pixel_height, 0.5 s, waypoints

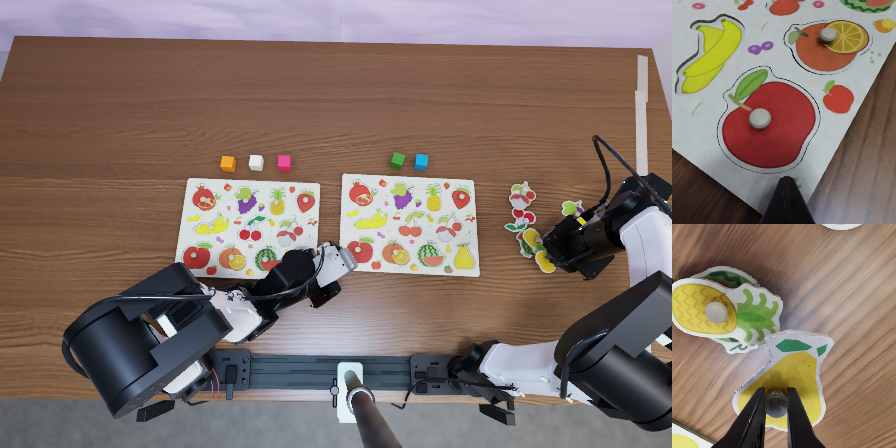R 430 729 154, 1 100 1, 66 0 -75, 11. L 23 776 144, 70 59 41, 50 1 -87, 0. Camera 795, 1 96 29, 100 -1 0

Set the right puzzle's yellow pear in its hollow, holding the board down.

R476251060501381497494 L337271001495499507500
